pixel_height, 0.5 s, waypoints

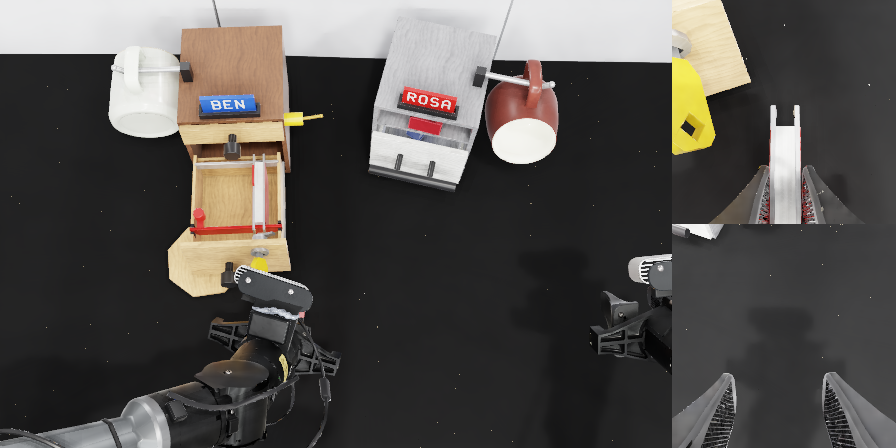R 305 697 219, -8 76 65, 99 0 12, 44. L -55 818 227, 16 82 56, 96 0 -28, 16. Camera 884, 0 92 40, 100 0 0

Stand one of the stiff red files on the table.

R634300187500500500499 L290328052500500500484
